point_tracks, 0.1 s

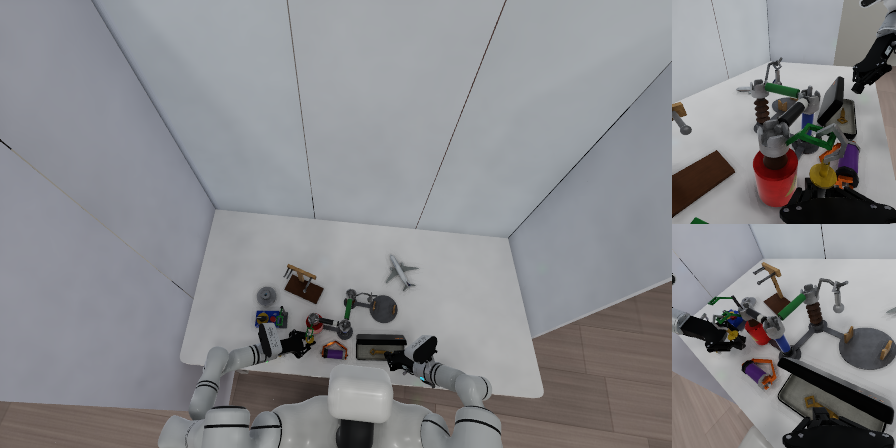R 164 419 1214, -57 3 82, 77 -34 54, 0. L -84 388 1267, 78 -1 62, 35 84 -42, 14. Camera 1349, -1 -46 -89
0: (415.2, 365.5, 1.116)
1: (385.3, 356.9, 1.209)
2: (389.6, 353.6, 1.220)
10: (279.2, 348.1, 1.192)
11: (312.4, 345.4, 1.260)
12: (309.1, 335.5, 1.274)

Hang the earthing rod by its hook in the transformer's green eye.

0: (415.2, 365.4, 1.116)
1: (385.3, 356.9, 1.209)
2: (389.6, 353.5, 1.220)
10: (279.8, 348.3, 1.197)
11: (312.2, 343.5, 1.267)
12: (310.3, 337.7, 1.275)
